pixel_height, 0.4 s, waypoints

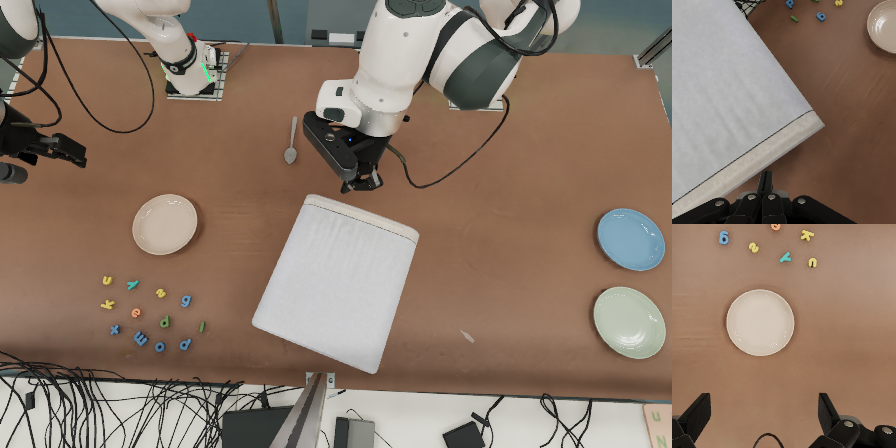R -545 597 327, -8 99 9, -100 -8 3, 89. L 23 609 279, -21 95 -23, -58 7 81, 0. Camera 1030, 0 95 32, 100 0 0

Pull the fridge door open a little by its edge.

L334192423495508500500
